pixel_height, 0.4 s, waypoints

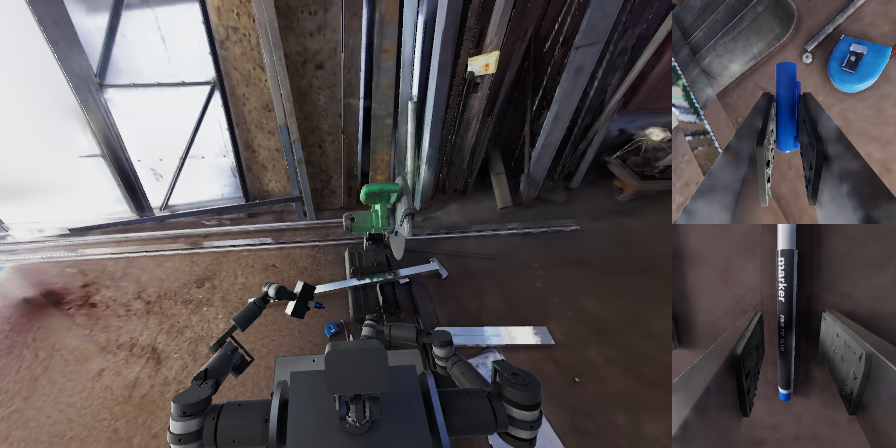R 101 1375 378, -5 100 -2, 95 5 32, 30. L -124 1245 519, 61 79 8, -39 39 -84, 11. Camera 1396, -2 77 64, 100 3 0

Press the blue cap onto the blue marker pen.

R365344019500500500499 L319307148501500500489
